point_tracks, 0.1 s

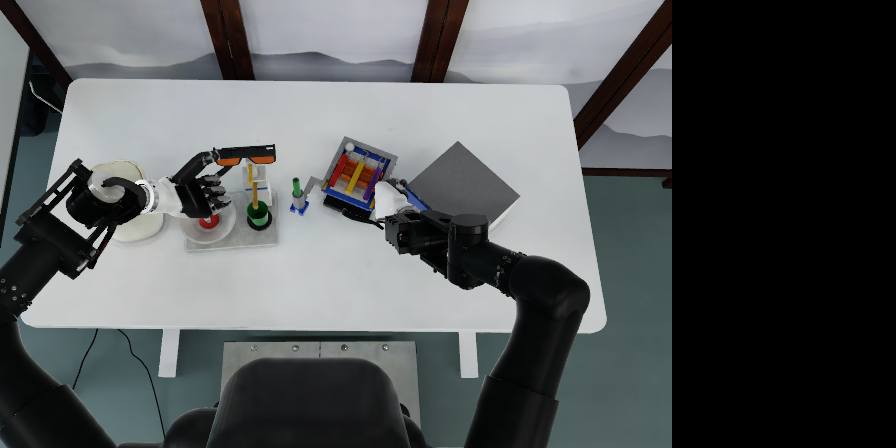R 157 -26 1143, 52 25 82, -78 -24 57, 22, tips -55 126 176, -62 174 194, -61 125 142, -81 131 131, -100 135 121. L -196 -116 1002, 59 -75 30, -2 36 93, 37, tips 44 106 194, 51 171 207, 49 121 147, 71 121 140, 92 120 134. Camera 1165, 1 -36 -93
0: (386.8, 194.1, 1.045)
1: (421.4, 213.7, 1.131)
2: (403.8, 209.0, 1.155)
3: (-0.055, 0.126, 0.176)
4: (-0.062, 0.174, 0.194)
5: (-0.061, 0.125, 0.142)
6: (-0.081, 0.131, 0.131)
7: (-0.100, 0.135, 0.121)
10: (182.3, 208.8, 0.965)
11: (229.7, 167.0, 1.029)
12: (224.6, 152.0, 0.975)
13: (0.044, 0.106, 0.194)
14: (0.051, 0.171, 0.207)
15: (0.049, 0.121, 0.147)
16: (0.071, 0.121, 0.140)
17: (0.092, 0.120, 0.134)

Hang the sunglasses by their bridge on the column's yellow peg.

0: (386.8, 194.1, 1.045)
1: (422.3, 213.9, 1.130)
2: (403.1, 208.8, 1.156)
4: (-0.062, 0.173, 0.194)
10: (185.1, 214.1, 0.988)
11: (229.7, 168.3, 1.034)
12: (228.0, 163.3, 1.015)
